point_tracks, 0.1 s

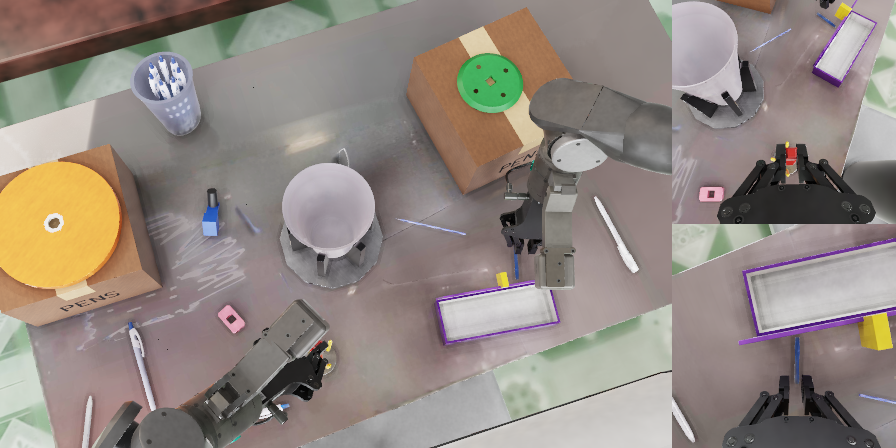R 266 32 1033, 0 53 85, -100 -1 0, 12. L -24 141 865, 52 -26 81, 68 70 -21, 10. Camera 1045, 0 -28 -96
0: (545.7, 198.9, 0.932)
1: (536.5, 247.0, 1.033)
2: (513.7, 246.9, 1.034)
10: (253.4, 389.0, 0.767)
11: (324.3, 352.9, 0.861)
12: (307.0, 334.2, 0.868)

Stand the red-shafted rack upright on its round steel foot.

0: (544.3, 201.0, 0.934)
1: (535.5, 251.5, 1.033)
2: (512.8, 251.3, 1.033)
10: (254.5, 388.8, 0.768)
11: (322.3, 349.5, 0.864)
12: (310.8, 337.1, 0.868)
